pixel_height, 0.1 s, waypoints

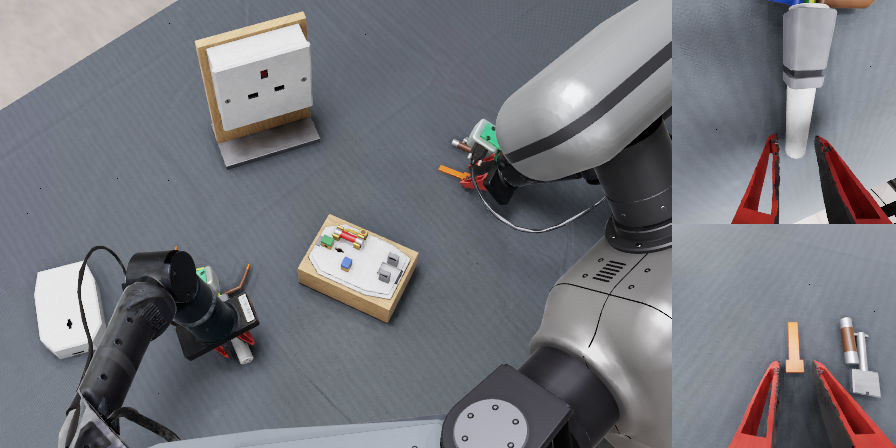R 212 1119 714, -63 71 33, 46 0 89, 25. L -136 1110 424, 30 95 0, 88 -28 38, 29. Camera 1132, 0 87 49, 100 0 0

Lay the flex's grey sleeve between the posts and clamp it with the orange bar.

R470176013500501500499 L241348017500500500501
